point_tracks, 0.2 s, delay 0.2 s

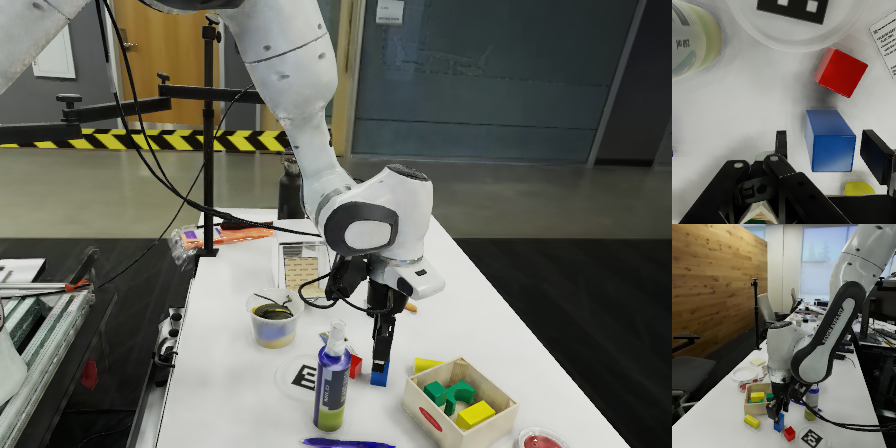R 76 236 828, -10 91 39, 14 -38 92, 59. Camera 607, 9 -91 -41
0: (388.0, 299.1, 0.781)
1: (377.2, 370.8, 0.792)
2: (379.4, 342.7, 0.864)

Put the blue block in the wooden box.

0: (391.8, 302.7, 0.790)
1: (382.3, 365.6, 0.821)
2: (383.2, 351.7, 0.856)
